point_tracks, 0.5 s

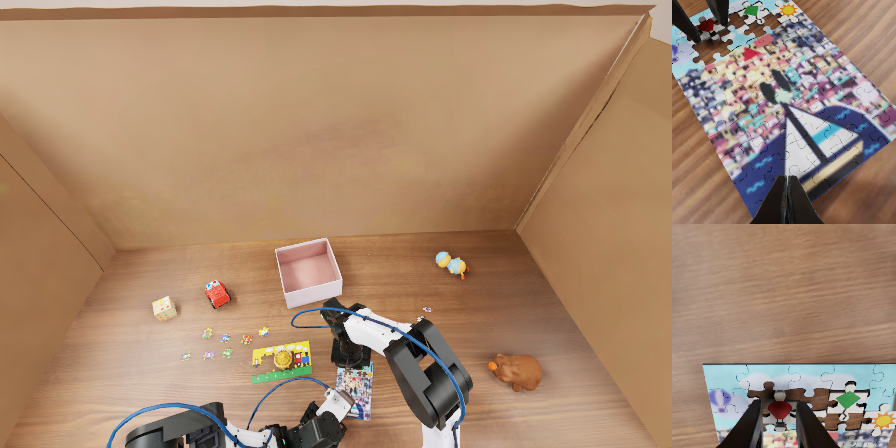R 41 396 855, 3 73 69, 99 7 -11, 18. L 7 483 777, 49 9 87, 74 48 -47, 2. Camera 909, -1 -70 -72
0: (350.7, 345.2, 0.772)
1: (343.9, 363.7, 0.857)
2: (357.2, 365.3, 0.853)
10: (313.0, 436.6, 0.673)
11: (342.2, 415.7, 0.772)
12: (335.7, 409.0, 0.782)

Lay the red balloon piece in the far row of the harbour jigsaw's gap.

0: (349.8, 345.4, 0.773)
1: (342.6, 363.1, 0.858)
2: (355.7, 364.8, 0.854)
10: (313.4, 436.6, 0.673)
11: (341.9, 416.4, 0.772)
12: (335.4, 409.6, 0.783)
